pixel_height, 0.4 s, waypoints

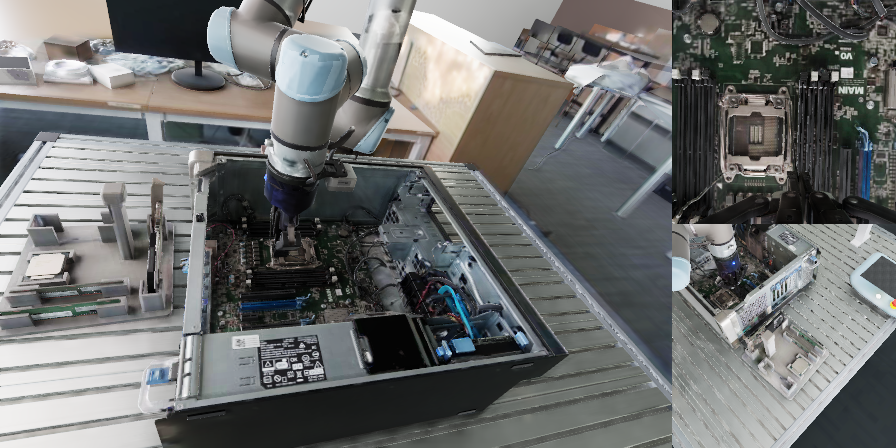R 0 424 409, 0 100 0, 23 0 -97, 3. Camera 505, 14 64 75, 98 -22 0

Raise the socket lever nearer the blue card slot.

R301236110500500500497
